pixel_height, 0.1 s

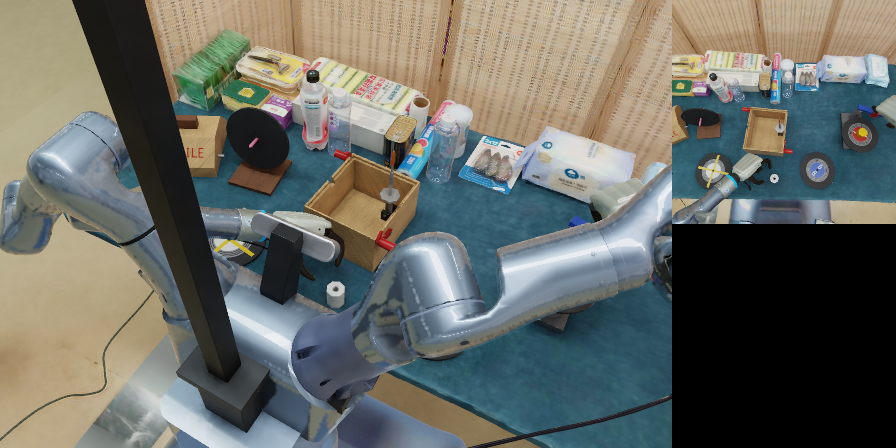R 472 769 630, -2 100 -1, -14 1 99, 49, tips -21 91 124, -36 129 142, -40 79 99, -55 78 85, -68 79 71. L -23 897 658, 43 71 -56, 80 0 60, 51, tips -4 91 127, 12 130 149, 17 79 86, 33 80 75, 51 81 70. Camera 963, 0 76 65, 100 0 0

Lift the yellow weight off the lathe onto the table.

R580251167498490514509t500500500 L324270066500500500507t500500500i500500500
